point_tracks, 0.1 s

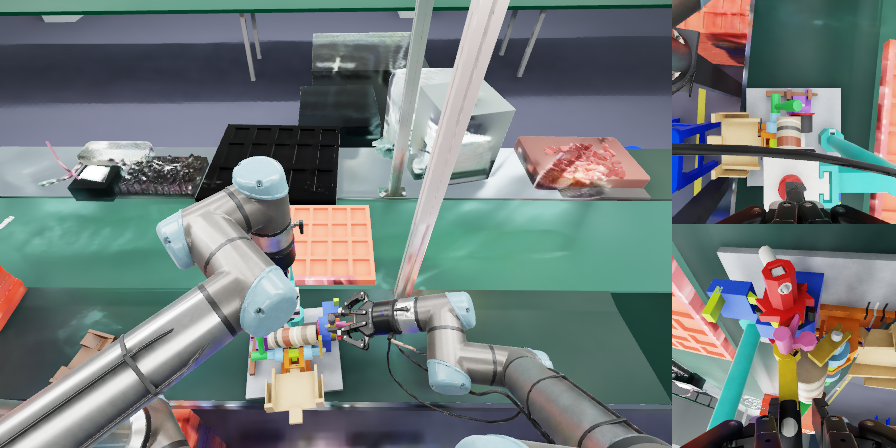R -5 240 873, -87 21 45, -3 87 -49, 30. L -110 141 749, 1 68 73, -9 -73 68, 1. Camera 974, 0 -68 -73
0: (379.3, 318.0, 0.819)
1: (334.1, 312.5, 0.885)
2: (333.3, 333.3, 0.860)
10: (275.8, 256.0, 0.661)
11: (283.3, 287.1, 0.756)
12: (283.1, 295.5, 0.742)

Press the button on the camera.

0: (380.6, 327.2, 0.812)
1: (333.9, 321.8, 0.874)
2: (335.1, 343.2, 0.855)
10: (275.8, 256.0, 0.661)
11: (283.2, 287.2, 0.756)
12: (283.1, 295.6, 0.742)
